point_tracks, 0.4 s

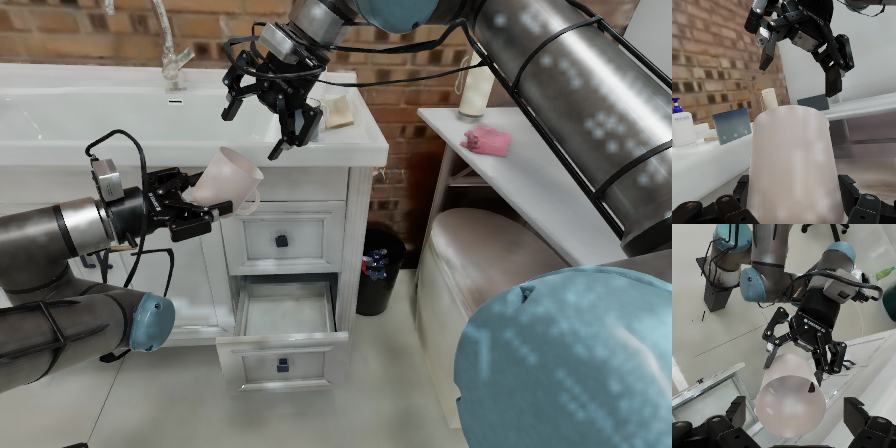R -134 -130 548, -58 69 42, -76 -65 2, 88. L -197 -56 600, 78 -29 55, 58 65 -49, 79. Camera 897, 5 -82 -58
0: (290.1, 71.8, 0.497)
1: (275.3, 162.2, 0.547)
2: (223.0, 117.3, 0.549)
10: (143.4, 210.6, 0.535)
11: (232.9, 209.5, 0.576)
12: (208.1, 174.4, 0.625)

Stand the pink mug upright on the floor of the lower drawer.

0: (274.9, 95.2, 0.507)
1: (261.7, 181.9, 0.556)
2: (210.4, 137.7, 0.559)
10: (143.5, 210.7, 0.535)
11: (227.5, 202.0, 0.586)
12: (212.9, 181.2, 0.615)
